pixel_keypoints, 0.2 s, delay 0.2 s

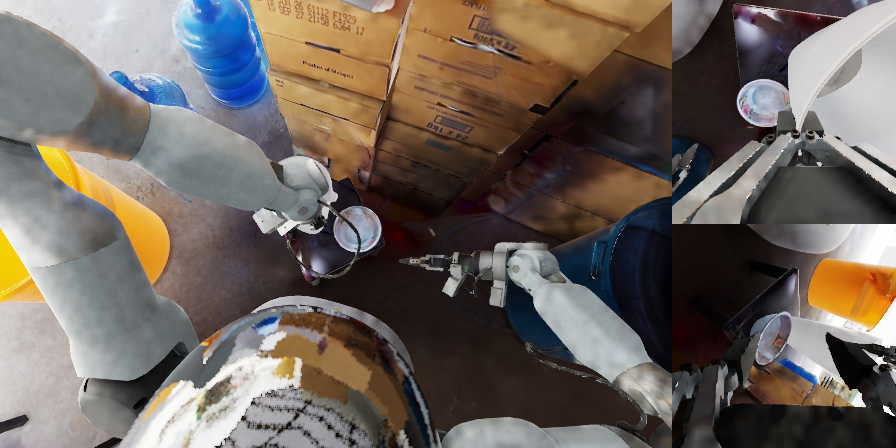R 194 101 891, -83 0 55, -55 -9 -83, 67. L -49 -16 842, 10 13 99, -52 -84 16, 4. Camera 1228, 0 -28 -96

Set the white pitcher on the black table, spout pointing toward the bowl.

R615559500577555504563555496 L473479502475476505487506498
